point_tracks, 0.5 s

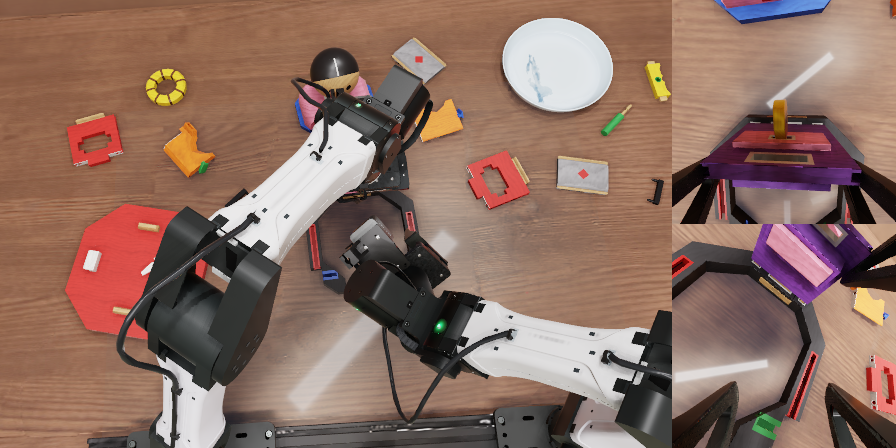R 85 36 822, -8 -50 87, 72 -63 -29, 59. L 30 -69 831, -2 8 100, 99 -11 3, 80. Camera 850, -2 -33 -94
0: (410.4, 299.4, 0.719)
1: (374.4, 265.4, 0.834)
2: (415.5, 231.8, 0.811)
10: (362.0, 161.2, 0.711)
11: (390.3, 173.1, 0.833)
12: (322.3, 180.5, 0.829)

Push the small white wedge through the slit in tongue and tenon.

0: (410.5, 299.5, 0.719)
1: (374.2, 265.5, 0.834)
2: (415.7, 231.7, 0.811)
10: (323.1, 165.8, 0.615)
11: (350.8, 183.8, 0.733)
12: (304.2, 184.5, 0.735)
